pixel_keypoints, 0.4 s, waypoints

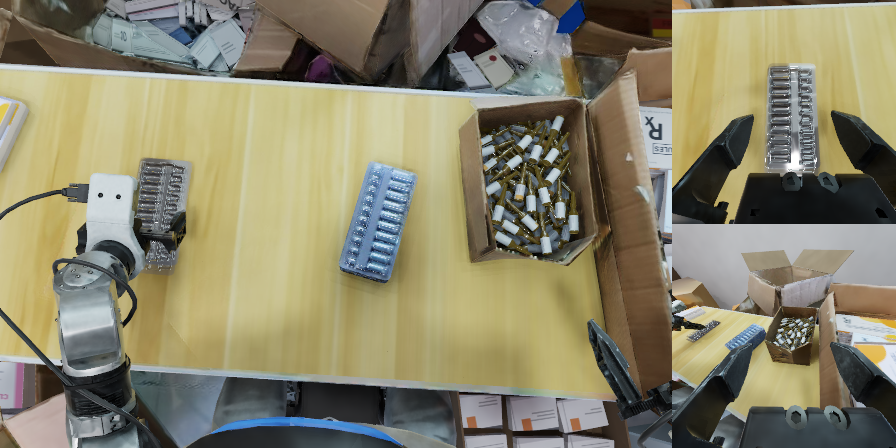R 280 84 535, -34 -82 46, 94 -29 18, 82. L -239 -12 728, 7 -47 88, 100 9 -3, 82. Camera 753, 0 -22 -98

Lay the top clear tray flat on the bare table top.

L280561529356492524279482525
